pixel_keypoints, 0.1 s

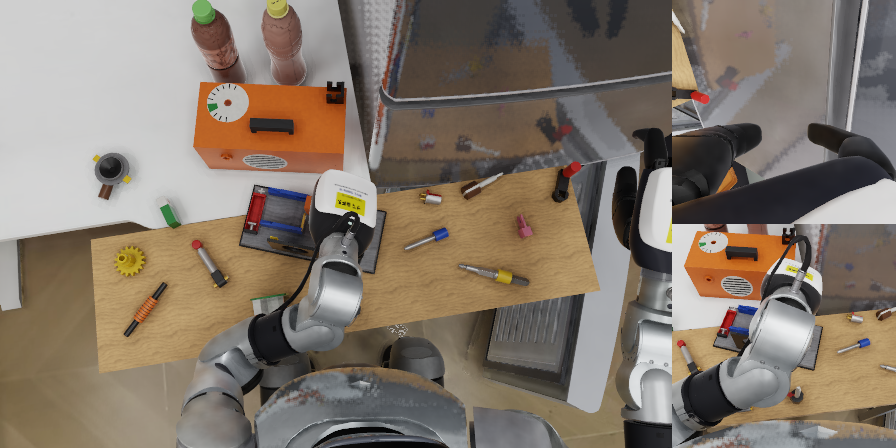R 373 -86 643, 1 -66 76, -3 -76 -65, 40, tips -19 94 191, -20 148 198, -18 100 111, -38 101 107, -57 106 101. L 21 8 809, 8 23 97, 14 -96 22, 28, tips 10 100 190, 12 143 195, 12 102 112, 31 108 109, 49 113 101. Camera 891, 0 -21 -98

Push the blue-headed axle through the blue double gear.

R844490500789425498804369502t500500500i500500500m500500500l500500500 L510477515515501508512519515t500499500i500500500
